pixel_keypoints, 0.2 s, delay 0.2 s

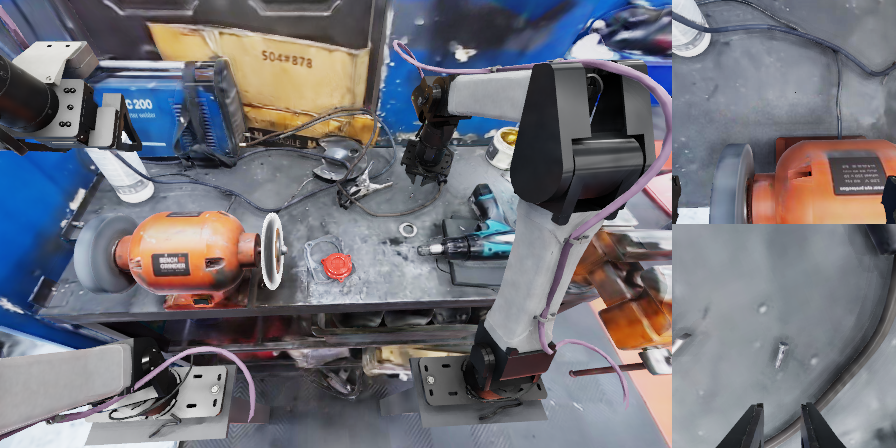R 200 -105 685, 3 45 89, 93 32 -19, 16. L -321 -109 382, -3 15 99, 100 -1 3, 90. Camera 563, 3 -57 -82

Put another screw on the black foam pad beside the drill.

R592394528575439523585445524 L161298500
